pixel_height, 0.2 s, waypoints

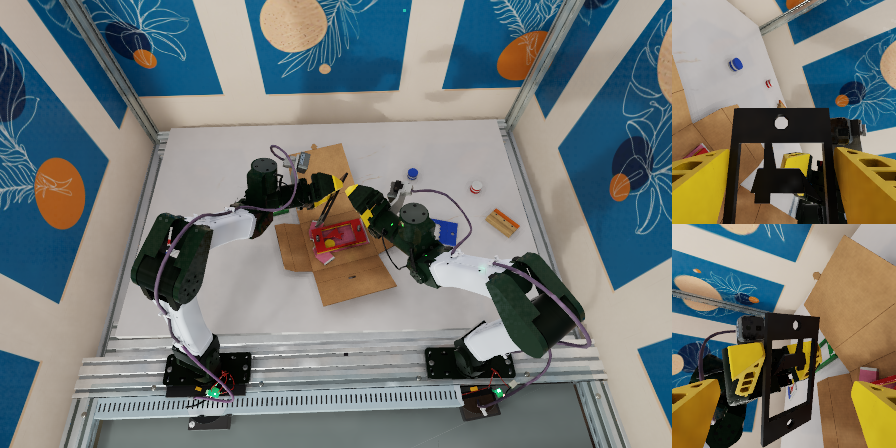R 34 764 507, -68 12 72, 28 95 11, 91. L -23 781 552, 93 19 31, 29 -91 -31, 71. Camera 956, -2 86 50, 100 2 0

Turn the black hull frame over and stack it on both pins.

R366203181506499471499 L334193174521505522489
